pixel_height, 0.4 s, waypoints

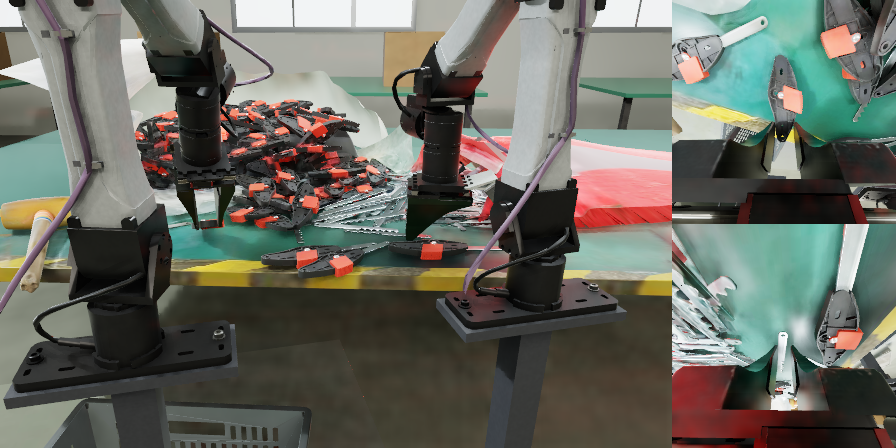R 130 304 767, 0 100 -1, -13 -1 -99, 19. L -198 261 713, -13 93 35, 95 1 32, 29. Camera 316, 0 36 93, 100 0 0

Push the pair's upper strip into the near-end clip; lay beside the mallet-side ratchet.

R415231012499500500481 L207217055500500500471
